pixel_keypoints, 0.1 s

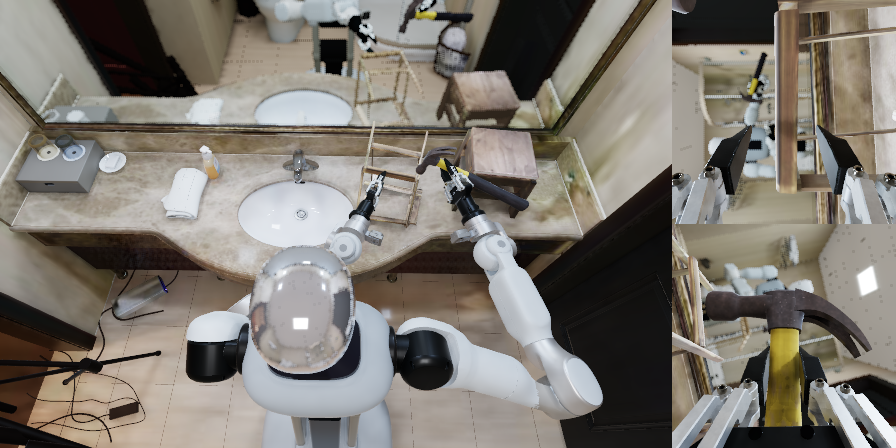R 320 -176 1116, -35 -87 34, 23 -43 -87, 27. L 155 -149 1241, 46 -73 51, -4 55 83, 59. Camera 1294, 1 -50 -86

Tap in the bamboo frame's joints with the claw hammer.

R626460494606411481609406502 L531472503544443499548423505
